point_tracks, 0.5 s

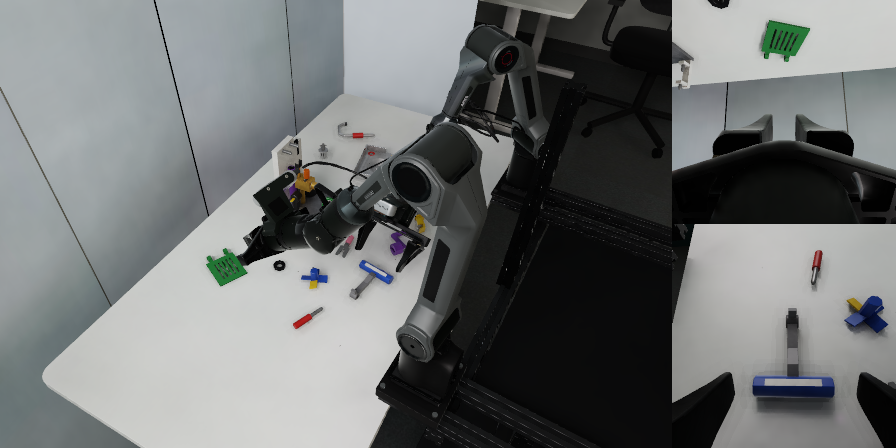R 94 67 1087, -44 89 9, -79 -43 44, 98. L -154 24 957, -64 7 77, -63 53 -57, 20. Camera 851, 0 -73 -69
0: (404.9, 205.1, 1.076)
1: (402.9, 267.9, 1.060)
2: (357.8, 243.0, 1.113)
10: (290.8, 232.8, 0.865)
11: (247.1, 242.4, 0.946)
12: (262.3, 231.0, 0.969)

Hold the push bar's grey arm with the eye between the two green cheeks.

0: (404.0, 208.3, 1.080)
1: (402.2, 270.9, 1.064)
2: (357.2, 246.0, 1.116)
10: (290.8, 232.9, 0.865)
11: (247.1, 242.6, 0.946)
12: (262.4, 231.1, 0.969)
